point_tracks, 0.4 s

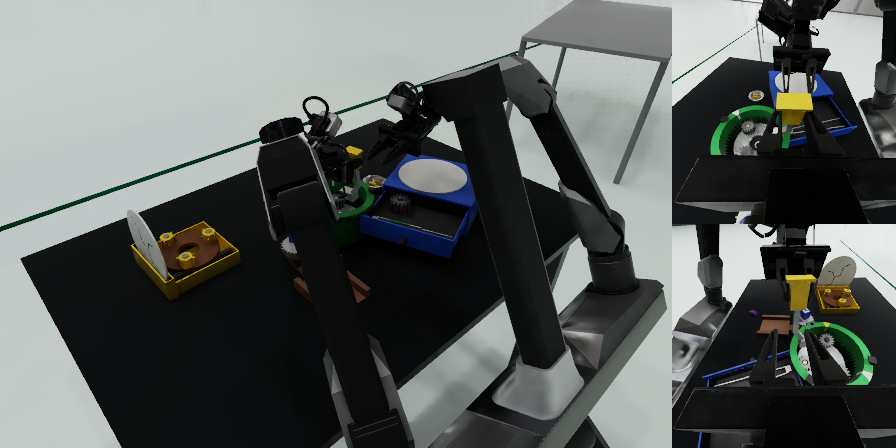R 91 -142 1008, -67 60 -44, -72 -38 58, 32. L 36 -133 968, 65 -26 71, 75 34 -56, 24. Camera 694, 0 -81 -59
0: (412.1, 129.3, 1.060)
1: (387.8, 161.3, 0.993)
2: (369.3, 154.1, 1.023)
10: (313.5, 169.8, 0.883)
11: (361.7, 162.6, 0.956)
12: (345.3, 156.9, 0.981)

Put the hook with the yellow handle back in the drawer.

0: (409.8, 130.4, 1.056)
1: (385.4, 162.5, 0.987)
2: (366.6, 154.6, 1.017)
10: (311.3, 168.1, 0.861)
11: (356.6, 155.8, 0.938)
12: (348.9, 152.7, 0.949)
